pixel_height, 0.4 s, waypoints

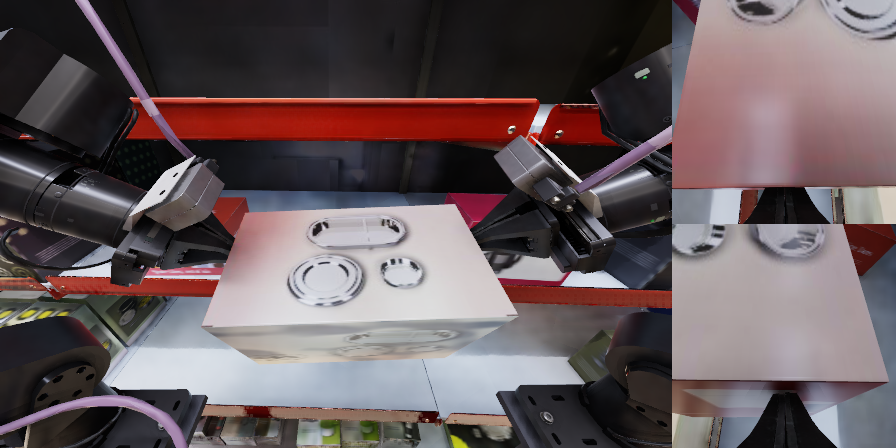R 156 150 203, -79 57 21, -1 -35 94, 0. L -112 163 195, 78 59 20, 0 32 -95, 0. Camera 691, 0 53 85, 100 -1 0

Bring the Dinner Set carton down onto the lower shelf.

R447257520496487516500 L261261513500511484500
